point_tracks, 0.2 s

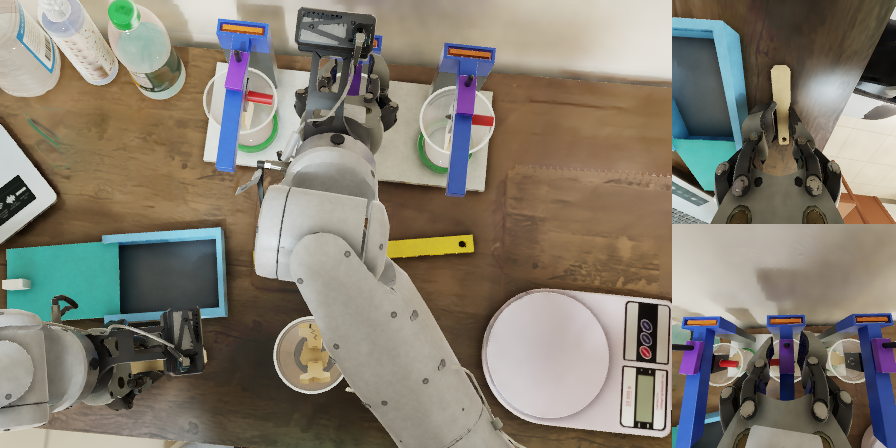R 17 -157 871, 12 -70 71, 99 13 -4, 34. L -215 162 979, 34 12 93, 13 98 -17, 15. Camera 1007, 0 -16 -99
0: (339.5, 145.1, 0.786)
1: (326.9, 68.1, 0.872)
2: (378.9, 74.4, 0.870)
10: (86.6, 368.8, 0.867)
11: (151.5, 379.9, 0.976)
12: (148.7, 349.4, 0.982)

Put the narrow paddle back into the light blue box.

0: (339.5, 145.0, 0.786)
1: (325.8, 67.9, 0.872)
2: (380.0, 74.5, 0.870)
10: (78.0, 354.9, 0.841)
11: (148.3, 360.5, 0.950)
12: (146.7, 342.3, 0.953)
